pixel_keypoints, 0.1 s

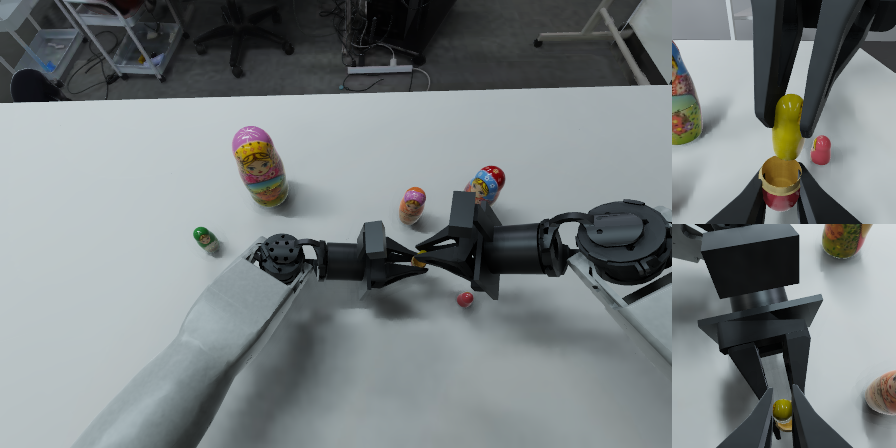R 123 40 462, -74 9 66, 26 -87 41, 11. L 128 63 516, 99 5 10, 0 90 -44, 18. Camera 559, -3 -44 -90

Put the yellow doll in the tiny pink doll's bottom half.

R680539522586555523588534514 L506556500583574504581547497
